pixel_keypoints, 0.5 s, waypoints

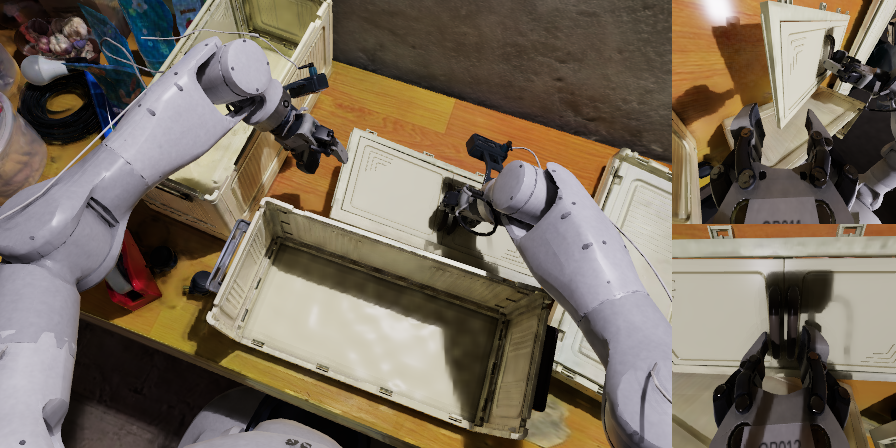R 224 -29 912, -24 3 97, 92 32 22, 41. L -8 -114 845, 60 41 69, 76 -5 -64, 58. Camera 938, 0 -36 -93

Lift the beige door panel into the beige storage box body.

R650469497612473503621477493 L470372550525421549495427543
